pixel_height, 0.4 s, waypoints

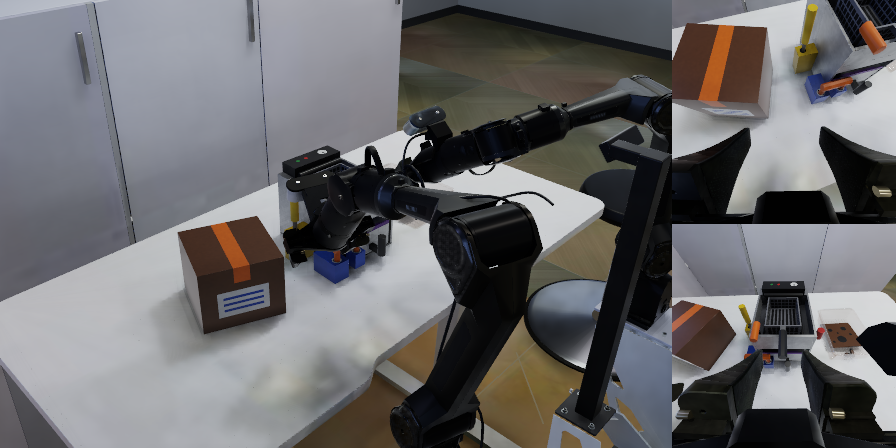R 118 547 1072, -56 56 61, 74 1 67, 45. L -26 611 924, -25 82 52, 89 0 45, 81. Camera 762, 0 52 86, 100 0 0

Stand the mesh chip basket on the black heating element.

done
